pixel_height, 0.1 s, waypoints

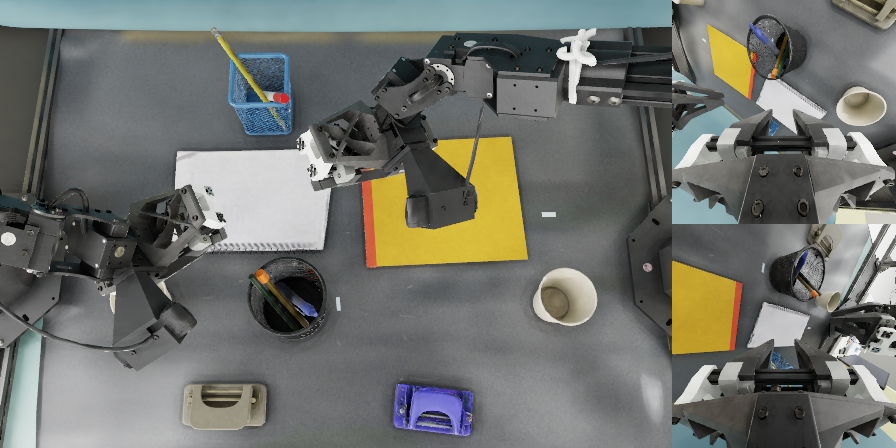R -18 628 234, -50 84 -20, -77 -54 -34, 33. L -159 641 167, 44 88 20, -79 48 -38, 33. Camera 785, -2 96 28, 100 2 0

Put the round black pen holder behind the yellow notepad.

R340218151500487496501 L214288151503496498501
